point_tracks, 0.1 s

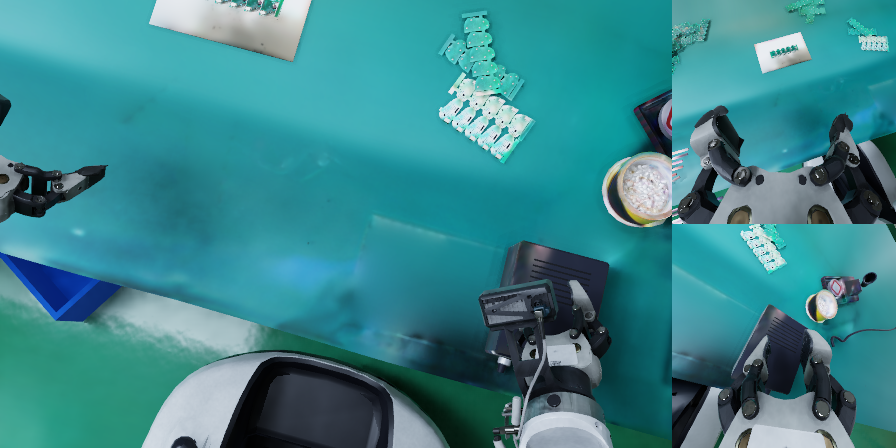R 245 82 797, 16 -68 71, 88 -22 -41, 43. L -292 -92 731, 44 -59 68, 85 53 -8, 120. Camera 921, 0 -15 -99
0: (562.1, 388.6, 0.711)
1: (527.3, 302.5, 0.810)
2: (583.9, 292.5, 0.784)
10: (-41.0, 201.0, 0.650)
11: (107.8, 169.5, 0.725)
12: (-3.4, 99.0, 0.737)

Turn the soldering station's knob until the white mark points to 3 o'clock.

0: (540.9, 455.7, 0.718)
1: (511.1, 355.3, 0.809)
2: (565.3, 346.8, 0.778)
